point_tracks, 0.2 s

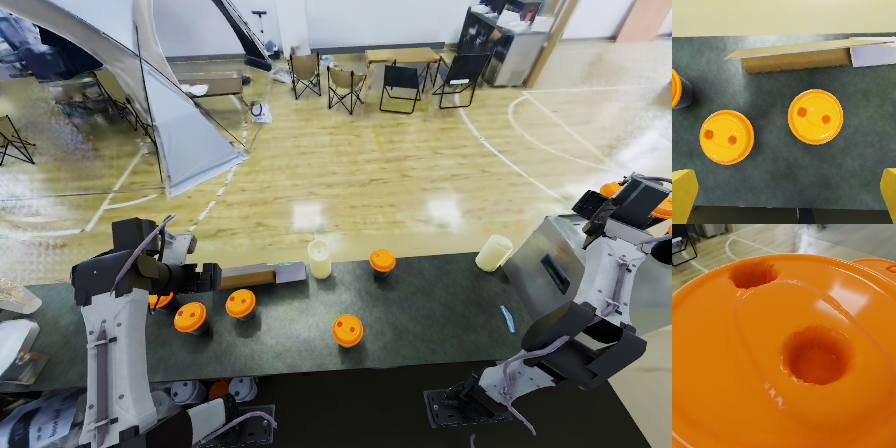R 691 -39 661, 69 -26 68, 69 54 -49, 72. L -342 132 624, -2 24 97, 100 -7 4, 94. Camera 850, -2 -65 -76
0: (610.9, 220.4, 0.579)
1: (588.4, 199.5, 0.683)
2: (632.1, 218.3, 0.638)
10: (161.0, 277.5, 0.507)
11: (216.9, 277.5, 0.626)
12: (168.3, 281.4, 0.622)

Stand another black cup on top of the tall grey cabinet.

0: (611.8, 221.5, 0.606)
1: (592.4, 202.0, 0.709)
2: (633.5, 221.0, 0.663)
10: (161.0, 277.6, 0.507)
11: (216.9, 277.5, 0.626)
12: (168.3, 281.3, 0.621)
